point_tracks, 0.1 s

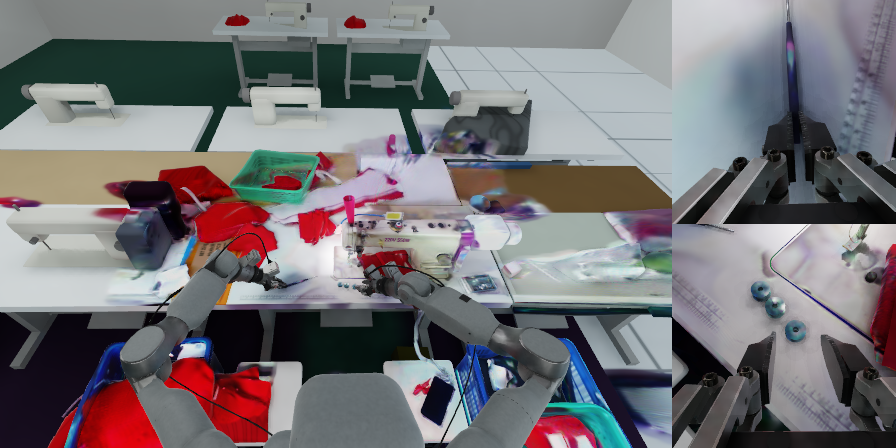R 92 231 1251, -46 15 88, 75 -47 47, 37. L -200 240 1284, 54 38 75, 39 67 -63, 5. Camera 1108, 2 -69 -72
0: (378.2, 285.6, 1.146)
1: (354.8, 289.2, 1.238)
2: (365.5, 280.9, 1.265)
10: (263.0, 277.7, 1.194)
11: (285.6, 288.2, 1.277)
12: (283.8, 283.2, 1.292)

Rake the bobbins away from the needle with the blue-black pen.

0: (377.1, 285.1, 1.151)
1: (354.0, 288.6, 1.244)
2: (364.4, 280.6, 1.270)
10: (262.9, 277.6, 1.195)
11: (286.3, 290.2, 1.271)
12: (283.1, 281.3, 1.298)
